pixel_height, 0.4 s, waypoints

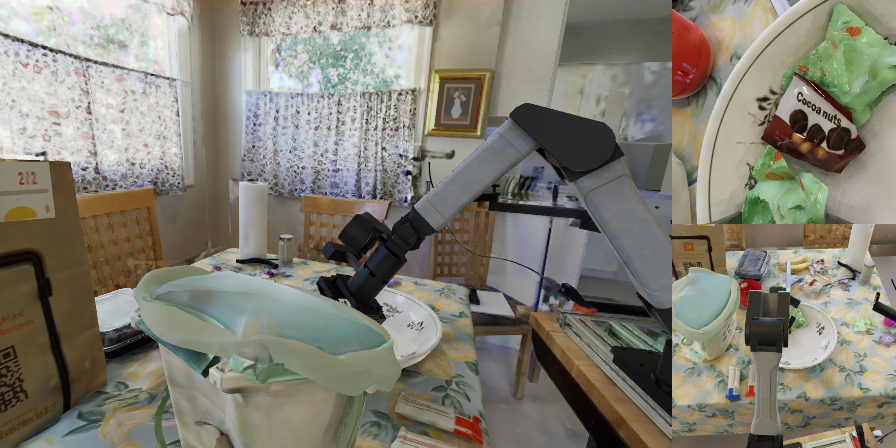R 33 348 546, -53 84 13, 67 33 66, 70. Camera 405, 1 22 98, 100 -5 0

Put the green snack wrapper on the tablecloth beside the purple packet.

R344331082501500502496
